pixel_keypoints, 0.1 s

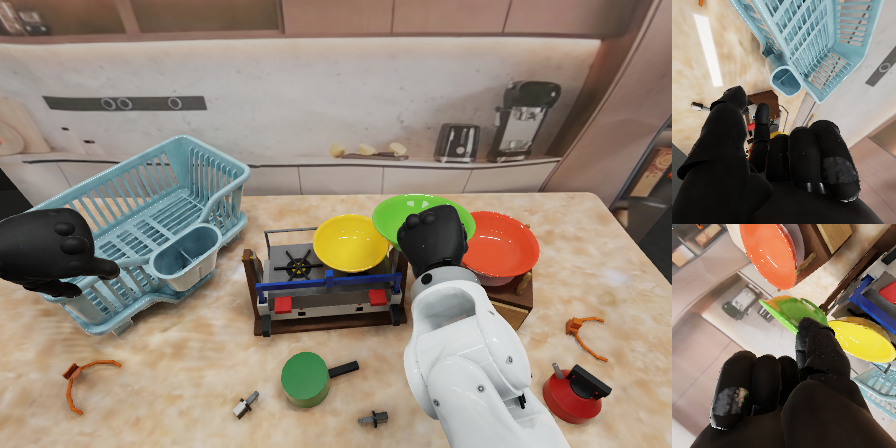R 137 42 572, 6 27 96, -5 96 -27, 1, tips 6 -145 176, -1 -153 177, -10 -140 106, 3 -137 95, 18 -130 87. L -349 83 515, 1 70 71, 66 -54 52, 24, tips -4 137 180, -2 172 178, -15 141 92, 4 140 85, 17 139 82. Camera 692, -1 -70 -71

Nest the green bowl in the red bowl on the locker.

R621506530605527522605542525i500500500 L205498500271572502237604498t500500500i500500500
